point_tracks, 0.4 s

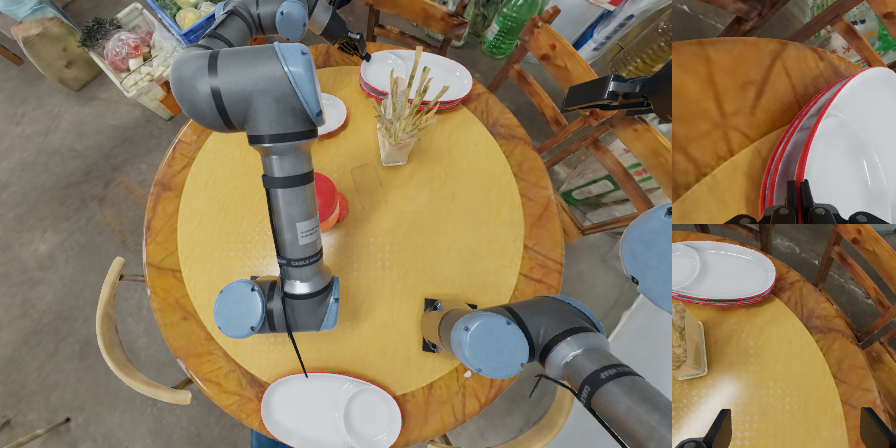R 387 -173 386, 11 -24 96, 99 10 -9, 87. L 99 -541 840, 78 25 57, 47 37 -80, 5. Camera 767, -6 -23 -97
0: (693.9, 85.4, 0.270)
1: (557.3, 105.6, 0.391)
2: (635.2, 109.9, 0.381)
10: (337.7, 32.3, 0.772)
11: (368.7, 56.7, 0.830)
12: (364.3, 57.8, 0.850)

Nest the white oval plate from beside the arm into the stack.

0: (694.0, 85.3, 0.270)
1: (557.1, 105.5, 0.391)
2: (635.4, 109.8, 0.381)
10: (337.5, 34.7, 0.778)
11: (370.2, 58.1, 0.828)
12: (362.1, 60.1, 0.866)
